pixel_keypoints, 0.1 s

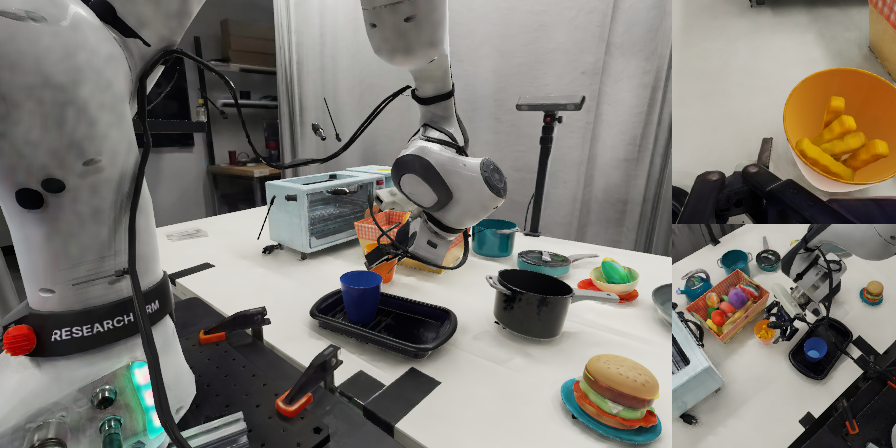R 106 89 834, -41 48 78, 83 -17 54, 88. Camera 351, -3 -97 -26

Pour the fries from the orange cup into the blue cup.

R575523507528565510562550505
